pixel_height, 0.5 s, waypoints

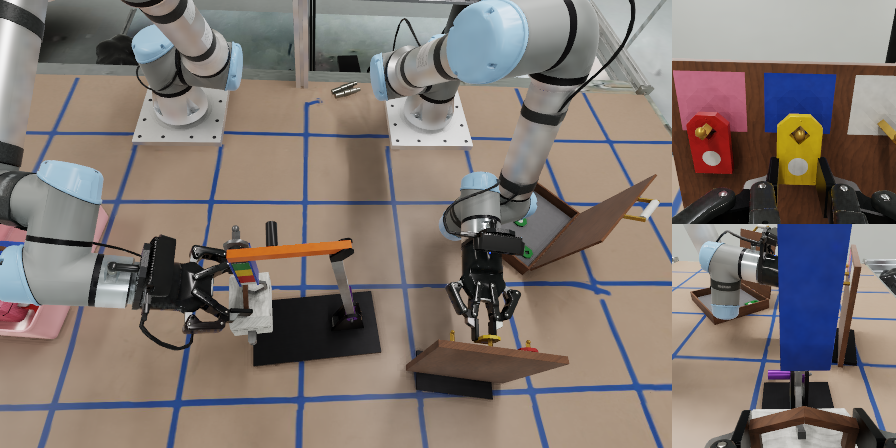R -114 613 218, 90 43 10, 11 0 -99, 71. L 307 662 163, -11 14 -98, -99 0 11, 29. Camera 838, 5 86 50, 100 -6 0

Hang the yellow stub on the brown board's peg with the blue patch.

R259298183500500500460 L483343172500500500471
